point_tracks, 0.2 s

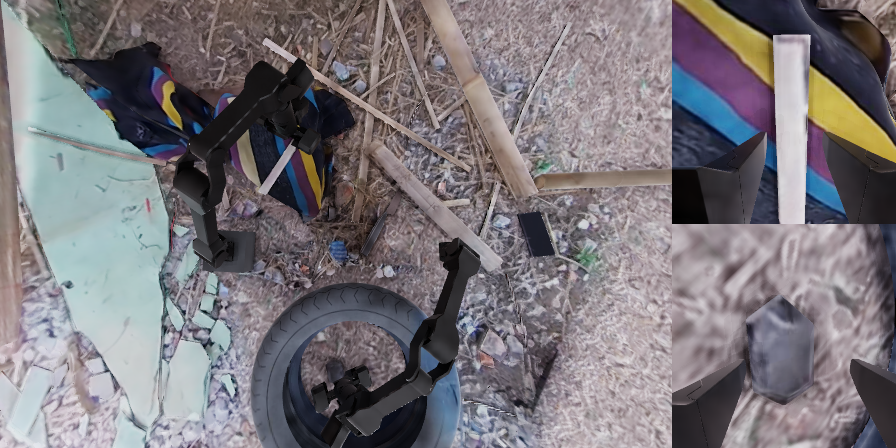R 0 524 753, -26 29 92, -92 21 -32, 72. L -136 -256 684, -3 10 100, 85 52 -3, 39. Camera 834, 0 -5 -100
0: (346.8, 393.3, 0.643)
1: (348.4, 373.0, 0.768)
2: (323.4, 384.9, 0.738)
10: (283.6, 118.6, 0.565)
11: (299.9, 145.6, 0.683)
12: (283.6, 135.8, 0.685)

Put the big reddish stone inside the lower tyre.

0: (351.3, 395.4, 0.592)
1: (355.0, 373.1, 0.719)
2: (323.6, 385.5, 0.688)
10: (283.8, 129.8, 0.536)
11: (300.9, 154.7, 0.655)
12: (284.8, 145.4, 0.657)
